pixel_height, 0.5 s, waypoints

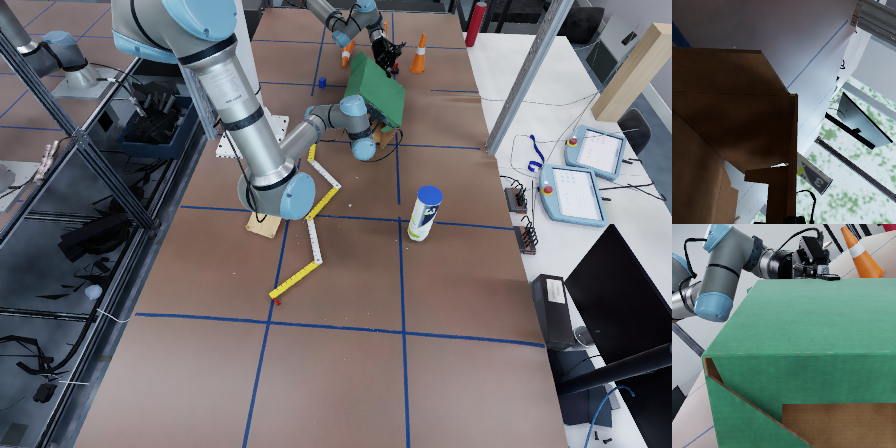R 78 861 1120, -4 30 95, 79 59 -15, 0. L 219 833 1351, 16 27 -95, 63 -77 -11, 4. Camera 995, 0 82 57, 100 0 0

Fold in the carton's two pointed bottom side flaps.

R361130124498502498500 L388076162500500500496
